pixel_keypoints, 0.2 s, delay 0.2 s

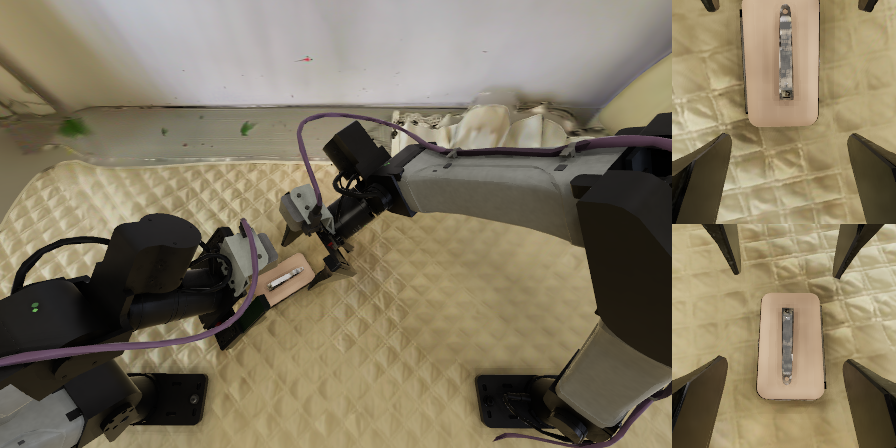R -60 63 498, -79 61 11, -54 -76 36, 85. L -140 111 486, 55 2 83, 53 76 -37, 84. Camera 547, -2 -41 -91

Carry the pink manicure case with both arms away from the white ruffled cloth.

R522491514481598507449518512 L344622498434638496404552495
